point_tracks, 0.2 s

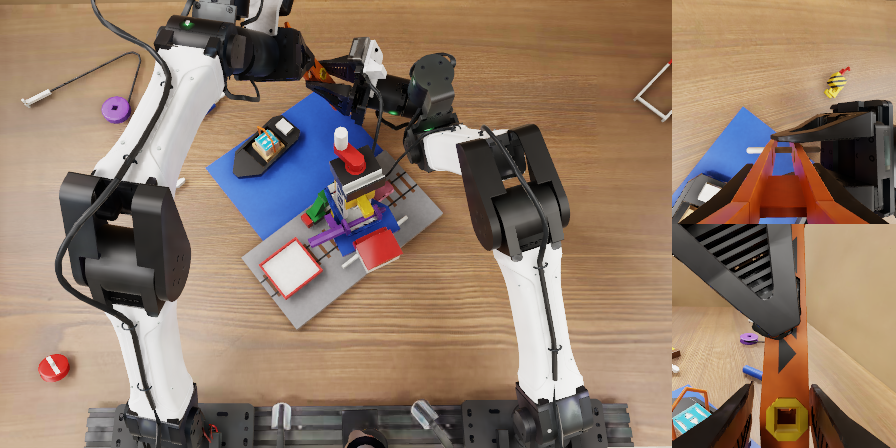R -30 -232 879, -97 -26 4, 26 -94 23, 32. L -55 -245 838, 50 -17 85, 86 9 -49, 27. Camera 890, -1 -31 -95
0: (391.0, 94.7, 0.874)
1: (312.2, 90.4, 0.873)
2: (321.0, 61.4, 0.884)
10: (247.7, 53.1, 0.736)
11: (312.2, 59.0, 0.826)
12: (285.9, 60.5, 0.850)

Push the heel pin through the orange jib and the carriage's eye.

0: (391.0, 94.7, 0.874)
1: (312.3, 90.2, 0.873)
2: (320.9, 61.6, 0.884)
10: (247.9, 53.4, 0.734)
11: (305.6, 59.5, 0.830)
12: (294.5, 60.1, 0.840)
